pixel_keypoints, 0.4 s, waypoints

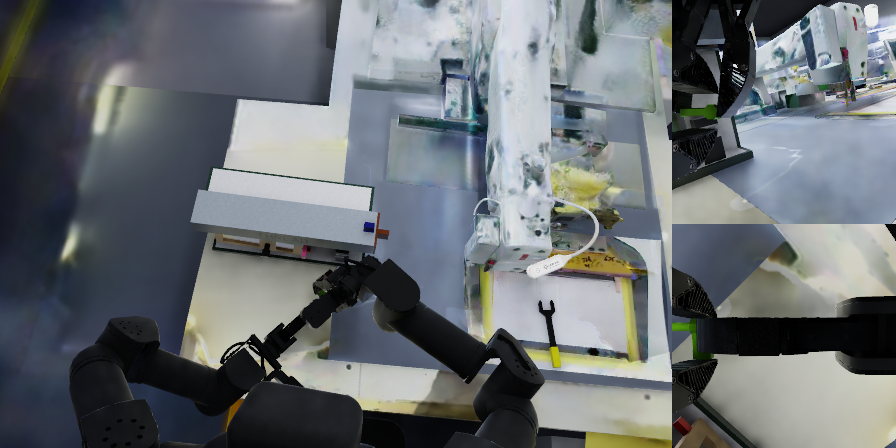R -25 175 1365, -30 28 91, -64 -76 2, 36. L -37 191 1364, 71 -59 39, -24 32 92, 32. Camera 1441, 1 -37 -93

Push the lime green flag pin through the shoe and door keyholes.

R505595500492613500487603500 L450663502485618505489611500
